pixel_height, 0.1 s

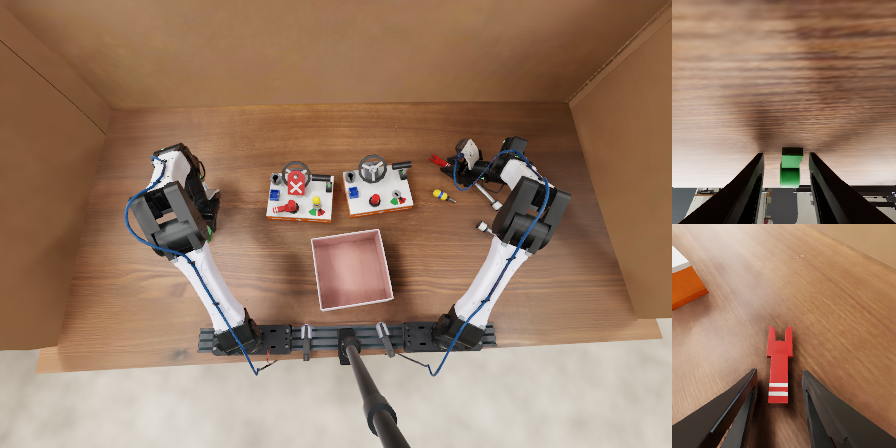R 362 885 489, -66 57 49, 59 -1 80, 39. L -382 885 276, -1 87 -49, 100 1 -1, 38. Camera 899, 0 95 31, 100 0 0

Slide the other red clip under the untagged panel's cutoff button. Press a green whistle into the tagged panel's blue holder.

R446165013500499500501 L208231015498502499501
